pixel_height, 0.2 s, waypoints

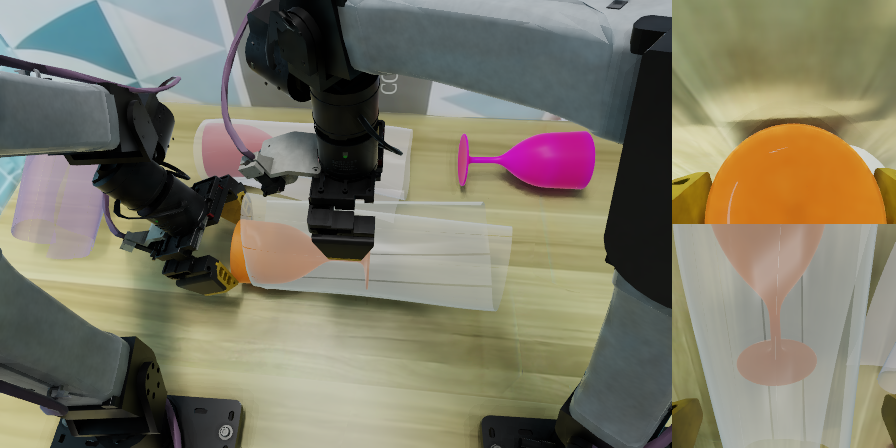R -2 434 308, 1 100 -1, 9 1 100, 93. L -150 523 310, 51 86 -6, 13 -1 99, 82. Camera 568, -3 83 55, 100 4 0

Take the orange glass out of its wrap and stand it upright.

R350209133500500500501 L236250047500500501486
